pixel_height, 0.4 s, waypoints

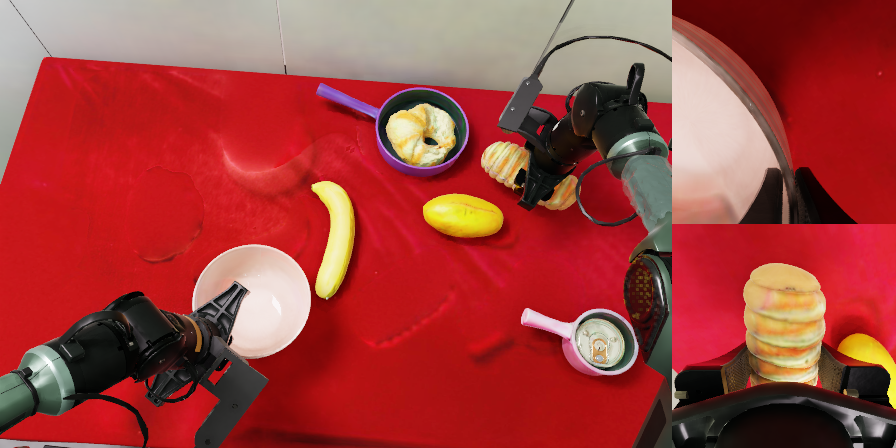R 293 796 383, -5 99 11, -52 7 -85, 56. L -154 756 123, 5 99 15, -61 15 -78, 5. Camera 863, 0 93 36, 100 0 0

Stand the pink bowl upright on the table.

R531179038498503500499 L223369092502513497498
